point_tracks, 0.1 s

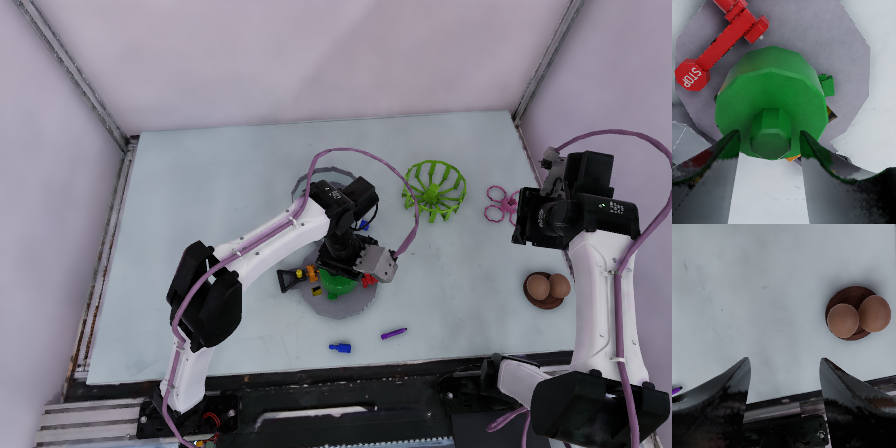R 373 25 792, 10 -1 100, 99 13 -9, 47. L 9 87 901, 25 57 78, -48 78 -41, 41. Camera 923, -1 -49 -87
0: (557.2, 240.2, 0.673)
1: (512.1, 234.8, 0.796)
2: (548.0, 239.5, 0.789)
10: (325.3, 233.7, 0.807)
11: (333.5, 275.5, 0.888)
12: (346.8, 252.5, 0.913)

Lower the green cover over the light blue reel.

0: (557.3, 240.1, 0.673)
1: (511.9, 234.7, 0.796)
2: (548.1, 239.5, 0.789)
10: (325.6, 234.1, 0.810)
11: (333.9, 276.2, 0.890)
12: (346.6, 253.8, 0.916)
